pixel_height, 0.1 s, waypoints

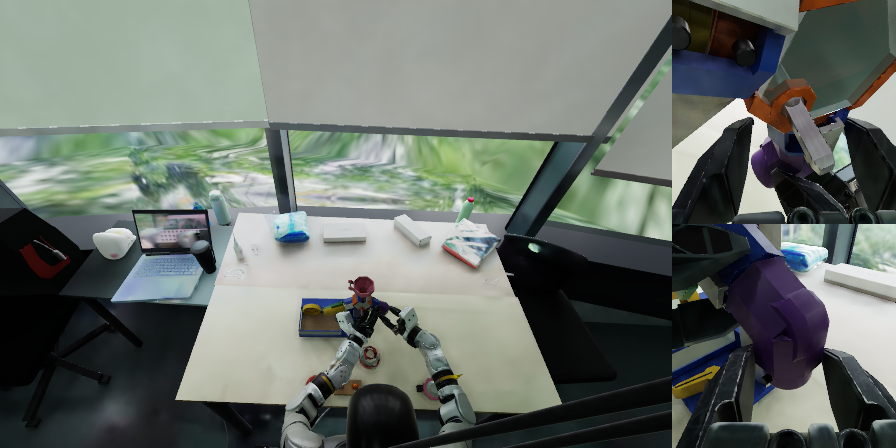R 163 909 485, -68 14 72, 72 -2 69, 36. L 122 874 483, 51 -14 85, 46 -79 -40, 50. Camera 1016, 0 71 70, 100 0 0

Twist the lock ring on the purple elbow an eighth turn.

R383312112500498500464 L373306144500500499499
